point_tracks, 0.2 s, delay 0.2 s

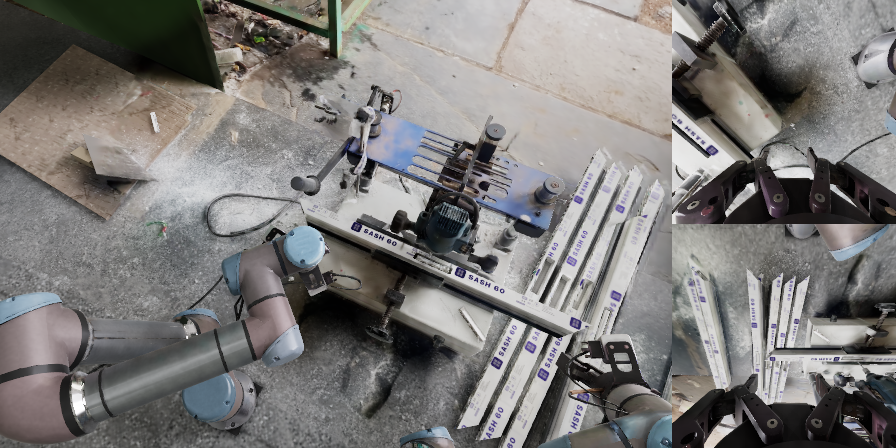R 482 274 787, 24 0 97, -88 -41 21, 88. L -92 99 1066, -11 19 98, -90 39 -18, 61. Camera 1253, 0 -44 -90
0: (618.2, 394.5, 0.670)
1: (620.7, 383.2, 0.775)
2: (562.8, 355.3, 0.798)
10: (301.6, 257.6, 0.949)
11: (285.4, 269.2, 1.059)
12: (314.4, 256.2, 1.074)

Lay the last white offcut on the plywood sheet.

10: (381.5, 291.2, 0.914)
11: (358.0, 304.4, 1.021)
12: (386.5, 289.3, 1.037)
